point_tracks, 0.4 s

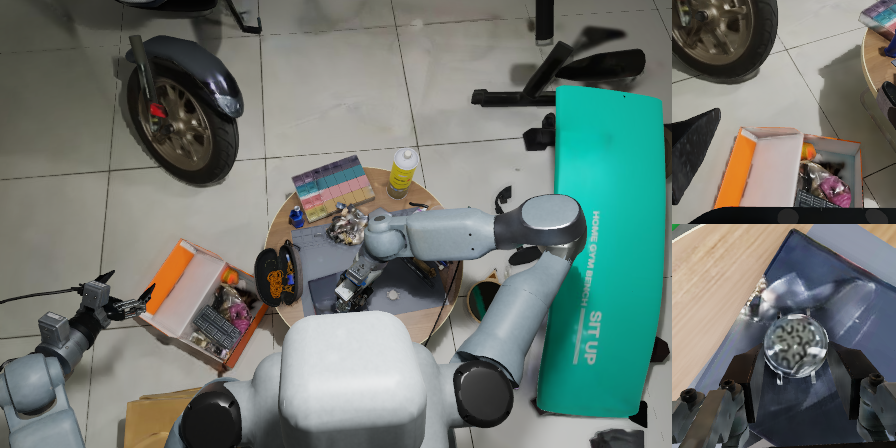R 24 221 1231, -30 64 70, -76 -61 23, 41. L -458 121 1016, 25 -53 81, 95 27 -12, 101. Camera 1258, 0 -34 -94
0: (359.2, 280.1, 1.146)
1: (353.1, 311.5, 1.224)
2: (336.2, 297.1, 1.238)
10: (98.9, 313.7, 0.918)
11: (159.1, 285.0, 1.009)
12: (111.0, 269.7, 1.023)

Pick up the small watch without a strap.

0: (359.3, 280.6, 1.150)
1: (354.9, 313.3, 1.226)
2: (334.7, 296.2, 1.242)
